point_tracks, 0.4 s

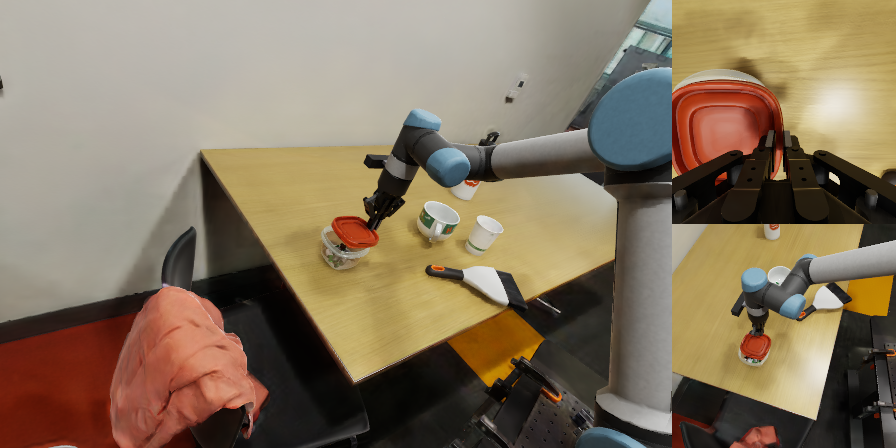R 99 -3 1027, -33 78 53, 80 -7 60, 7. Camera 661, 29 -78 -56
0: (393.1, 184.1, 0.963)
1: (370.3, 223.2, 1.019)
2: (378.0, 222.5, 1.035)

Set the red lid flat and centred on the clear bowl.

0: (389.2, 184.7, 0.940)
1: (367.0, 224.4, 0.998)
2: (373.0, 223.9, 1.010)
